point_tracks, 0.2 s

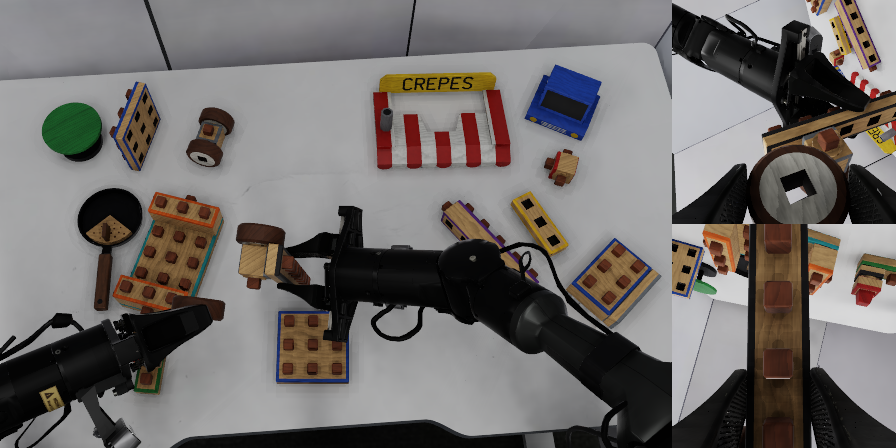R -50 52 801, -83 -1 56, -12 98 -16, 31. L -142 94 698, 87 -34 36, -34 12 93, 51. Camera 940, 0 -40 -92
0: (383.9, 275.9, 0.734)
1: (295.2, 248.0, 0.805)
2: (289.2, 292.7, 0.797)
10: (70.4, 370.0, 0.654)
11: (187.2, 319.3, 0.731)
12: (198.2, 319.8, 0.665)

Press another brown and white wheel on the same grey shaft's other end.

0: (383.9, 275.9, 0.734)
1: (293.3, 261.5, 0.803)
2: (291.0, 279.0, 0.800)
10: (70.0, 369.9, 0.654)
11: (189.7, 319.2, 0.712)
12: (194.4, 319.5, 0.684)
